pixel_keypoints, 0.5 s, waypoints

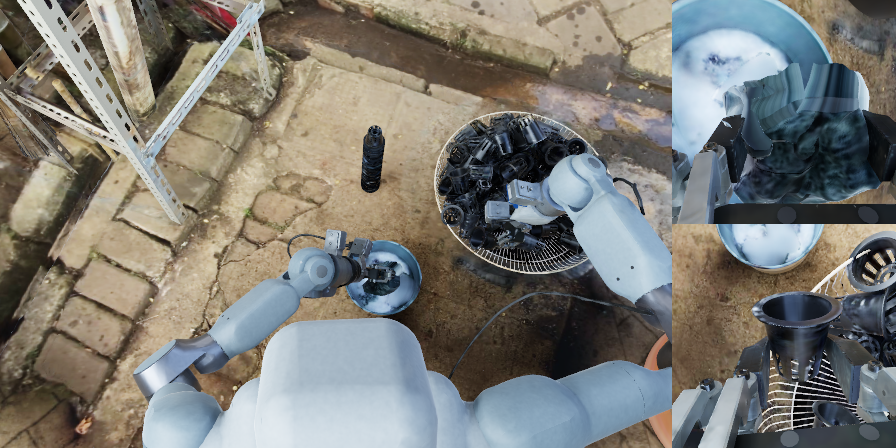R 346 36 1316, -33 39 86, 3 -91 42, 39. L 123 123 1454, 59 9 80, 80 8 -60, 64. Camera 1545, -2 -36 -93

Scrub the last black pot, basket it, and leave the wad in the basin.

R689510525674545536668514528 L531578545566584549540579541
